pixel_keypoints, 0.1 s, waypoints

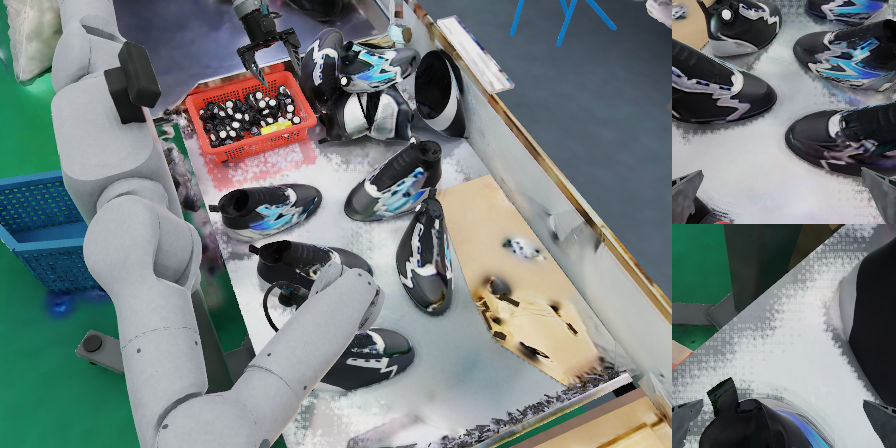R -64 181 1089, -31 28 91, 39 -83 40, 82. L -125 -336 1363, 41 89 18, -83 45 -33, 83. Camera 1146, 0 -59 -81

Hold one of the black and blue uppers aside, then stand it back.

R492630488482723457482648483 L424210499427296500465272500
